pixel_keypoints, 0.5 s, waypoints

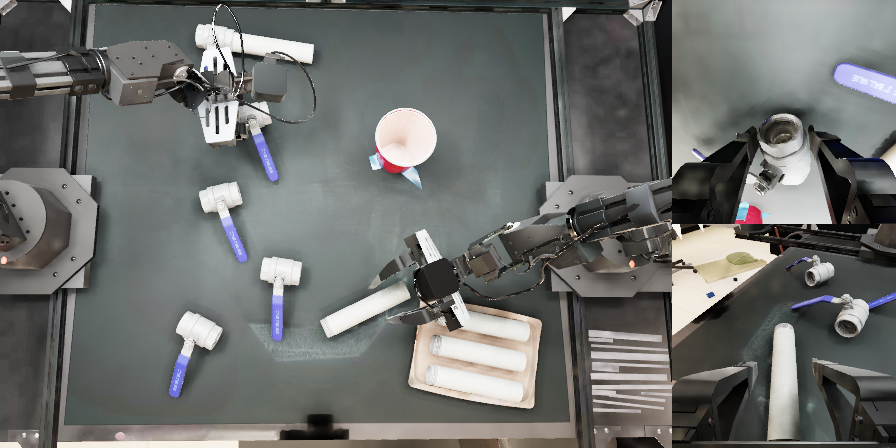R 74 121 792, -80 44 41, -43 -89 12, 51. L -161 -177 863, 25 13 96, -8 -98 15, 44. Camera 863, 4 -15 -99

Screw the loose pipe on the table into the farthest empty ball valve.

R616569500559649499537583500 L373308512405314511408379509
